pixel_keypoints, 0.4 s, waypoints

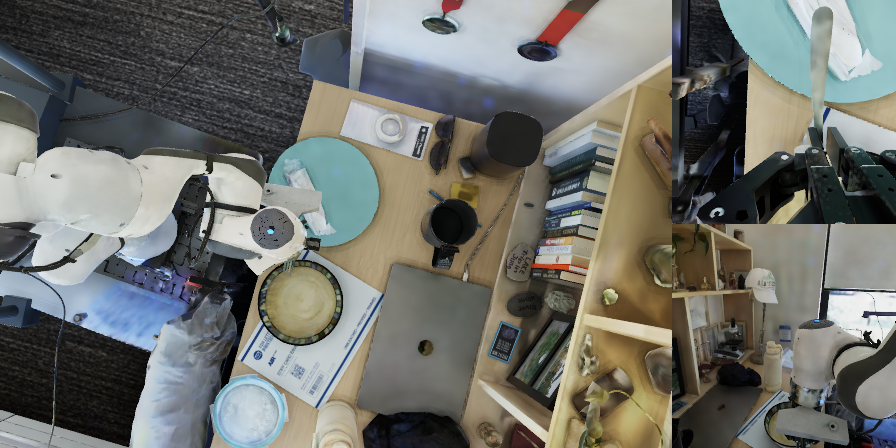R -96 42 1255, 2 10 100, 99 16 -4, 12. Camera 1367, -1 -8 -100

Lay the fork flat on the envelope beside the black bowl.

R476646487474636488483641489
